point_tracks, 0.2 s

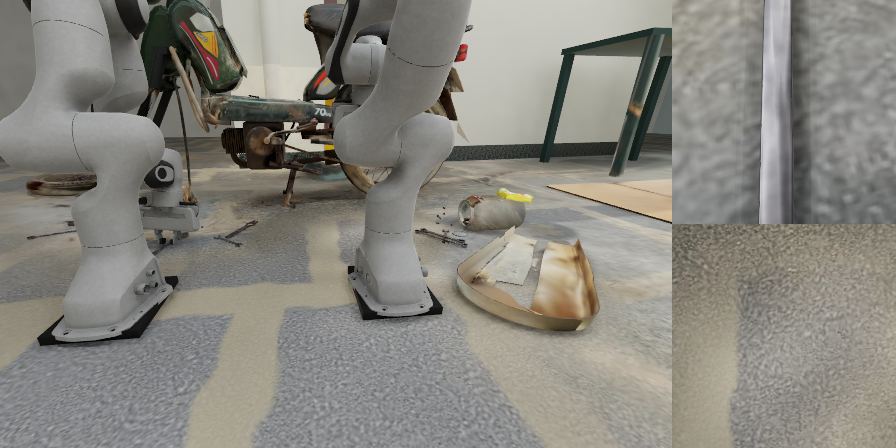R 90 -260 962, -1 94 34, 100 -2 10, 78. L -537 54 967, -4 99 10, -99 -5 12, 28. Camera 403, 0 -94 -35
0: (365.8, 101.7, 0.922)
1: (348.9, 142.4, 0.958)
2: (379.3, 142.4, 0.967)
10: (167.5, 203.3, 0.955)
11: (161.1, 240.4, 0.970)
12: (174.9, 241.3, 0.964)

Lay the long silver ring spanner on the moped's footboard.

0: (365.8, 101.8, 0.922)
1: (348.9, 142.4, 0.958)
2: (379.3, 142.4, 0.967)
10: (168.8, 206.6, 0.962)
11: (162.5, 243.5, 0.977)
12: (176.3, 244.3, 0.971)
